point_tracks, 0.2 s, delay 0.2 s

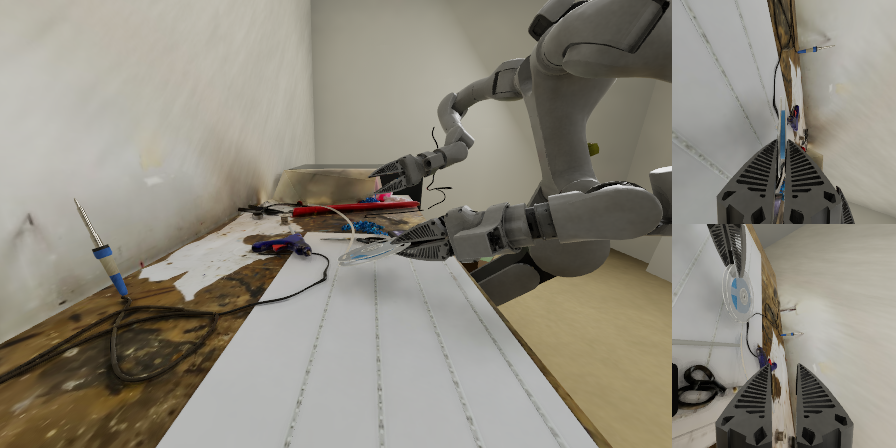R 126 -127 833, -87 37 -33, -35 -93 -11, 44. L 138 48 580, -72 20 67, -30 -95 -4, 13. Camera 327, -1 -96 -28
0: (405.9, 172.0, 0.873)
1: (379.4, 193.2, 0.837)
2: (372.6, 173.7, 0.830)
10: (455.1, 236.6, 0.501)
11: (397.0, 238.7, 0.580)
12: (401.4, 253.2, 0.581)

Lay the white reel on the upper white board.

0: (405.9, 172.0, 0.873)
1: (379.4, 193.3, 0.837)
2: (372.6, 173.6, 0.830)
10: (455.7, 255.6, 0.506)
11: (399.0, 257.7, 0.586)
12: (401.6, 266.3, 0.587)
